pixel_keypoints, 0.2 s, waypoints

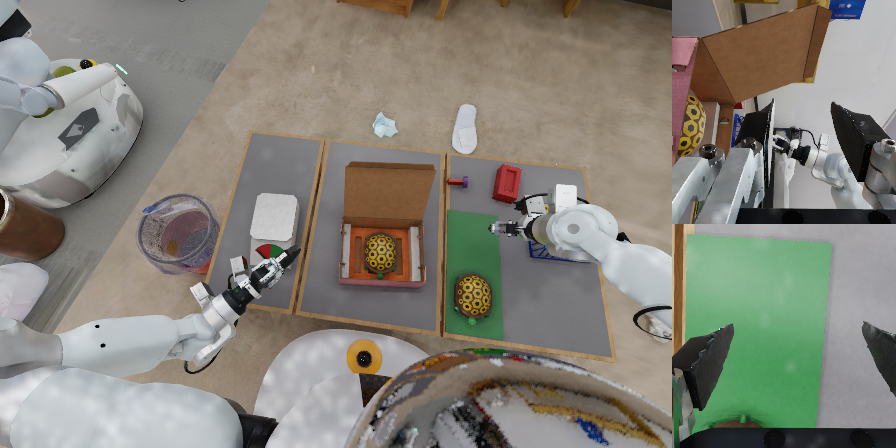R 475 15 881, 3 2 100, 100 7 -3, 80. L -98 64 760, 74 -63 23, -2 -36 -93, 37. Camera 1183, -1 -36 -93

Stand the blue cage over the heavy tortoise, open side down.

R708504498662501499701505497 L421588500458535504462543495
